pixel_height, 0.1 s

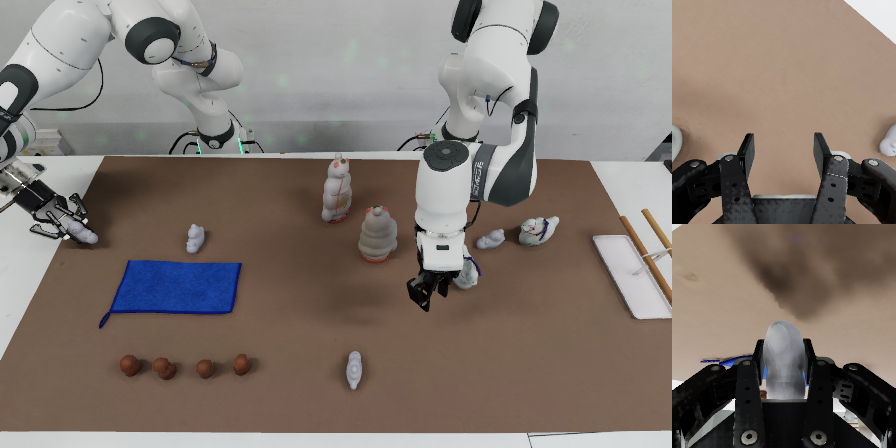R -644 820 563, 58 76 -30, 45 1 89, 36. L 218 733 349, 12 96 -26, -79 -7 -61, 54. Camera 875, 1 80 60, 100 -2 0

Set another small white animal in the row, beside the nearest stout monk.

R093230082501507497464 L442286148503487501499
